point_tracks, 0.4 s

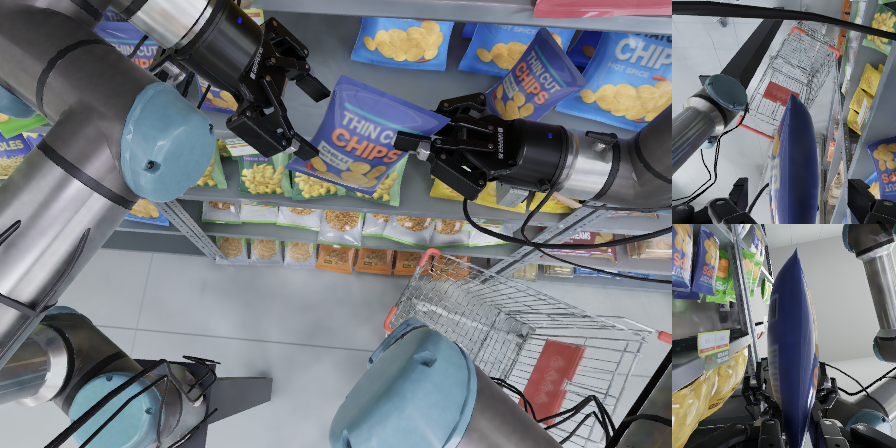R 79 -104 522, -98 -19 -4, -15 88 -46, 24. L -21 -114 537, 65 43 63, 14 -88 46, 81. Camera 840, 0 -31 -95
0: (511.2, 151.5, 0.527)
1: (408.6, 115.8, 0.532)
2: (405.6, 146.6, 0.512)
10: (235.9, 56.2, 0.462)
11: (324.2, 92.0, 0.561)
12: (310.2, 160.9, 0.514)

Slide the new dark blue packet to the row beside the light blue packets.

0: (511.0, 150.6, 0.525)
1: (407.2, 122.9, 0.525)
2: (405.8, 137.0, 0.515)
10: (212.0, 40.3, 0.440)
11: (309.5, 76.1, 0.538)
12: (295.4, 148.6, 0.494)
